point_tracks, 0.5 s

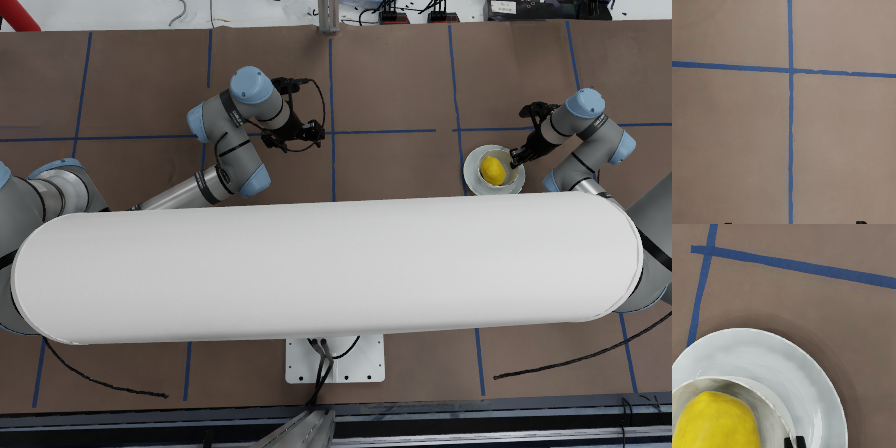R 522 -175 1505, -25 36 90, 93 -17 33, 5. L -85 -198 1326, 29 28 91, 96 -10 -27, 88. Camera 1437, -1 -30 -95
0: (539.6, 143.3, 1.398)
1: (511.3, 164.6, 1.501)
2: (518.4, 163.5, 1.510)
10: (285.1, 125.8, 1.216)
11: (322.8, 144.0, 1.311)
12: (283.4, 150.1, 1.341)

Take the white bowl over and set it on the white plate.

0: (538.9, 144.6, 1.408)
1: (509.0, 166.0, 1.509)
2: (519.7, 164.3, 1.522)
10: (285.2, 125.8, 1.216)
11: (322.8, 144.0, 1.311)
12: (283.5, 150.1, 1.340)
